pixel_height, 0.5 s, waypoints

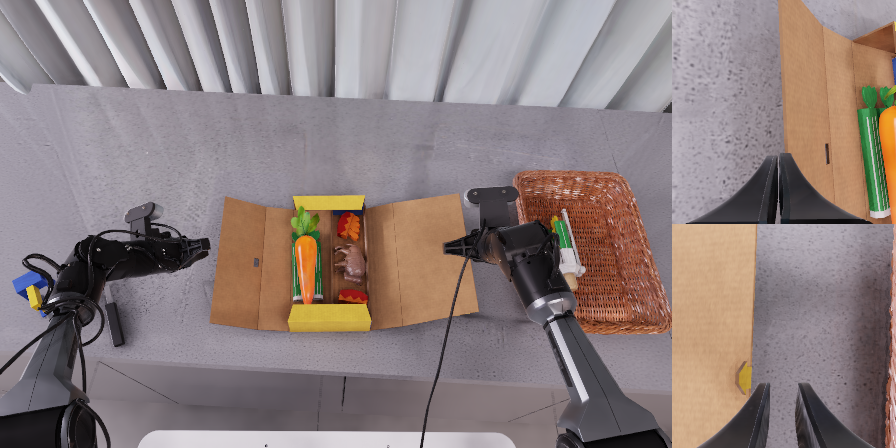R 264 738 375, 10 88 46, 99 -12 1, 13. L -244 770 376, 48 75 45, 85 -53 -2, 0. Camera 854, 0 87 49, 100 0 0

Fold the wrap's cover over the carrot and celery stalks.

R491253101502500531487 L202251085500500500500
